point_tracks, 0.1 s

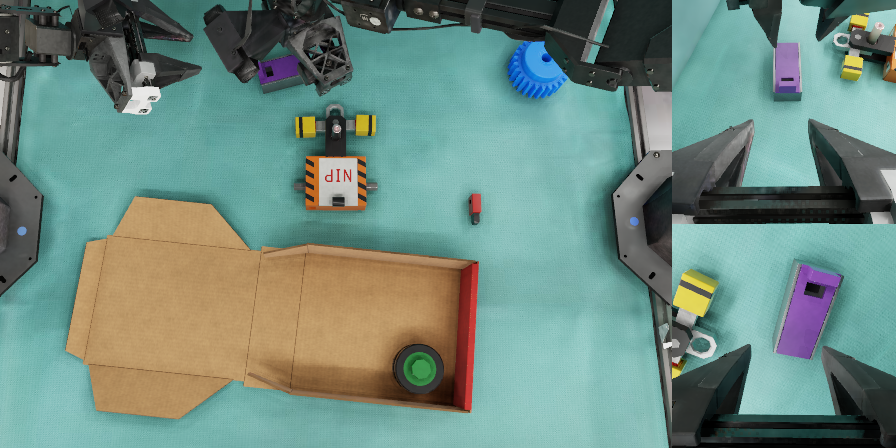R -45 -217 793, -13 19 97, -51 -86 10, 51. L -182 -211 732, 77 -10 63, 29 94 -20, 40. Camera 786, 2 -22 -98
0: (309.6, 13.1, 0.677)
1: (315.4, 83.2, 0.790)
2: (288.7, 38.8, 0.797)
10: (86.9, 43.5, 0.656)
11: (193.7, 73.9, 0.726)
12: (182.2, 31.2, 0.738)

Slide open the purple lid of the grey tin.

0: (317.0, -5.3, 0.661)
1: (314.2, 72.0, 0.772)
2: (290.6, 23.9, 0.780)
10: (111.4, 45.2, 0.669)
11: (214.3, 75.4, 0.738)
12: (202.9, 32.7, 0.750)
